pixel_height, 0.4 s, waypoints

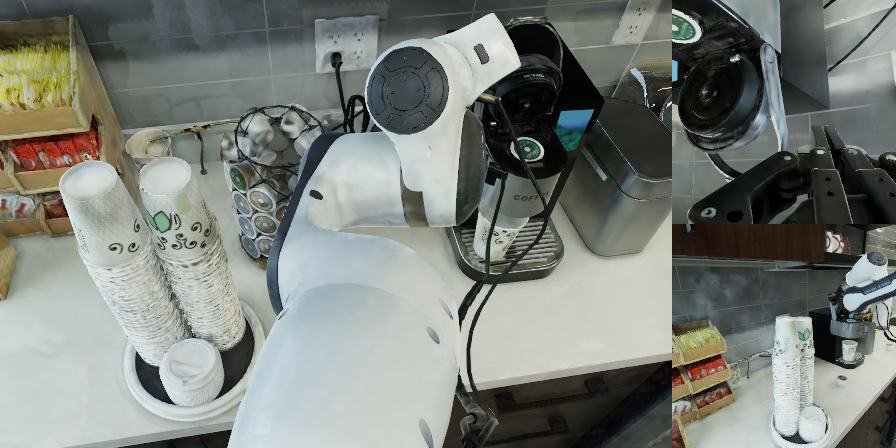R 164 457 628, 31 53 79, -92 -3 39, 5. Camera 865, 0 78 63, 100 0 0

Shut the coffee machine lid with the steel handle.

R440035423507528492501
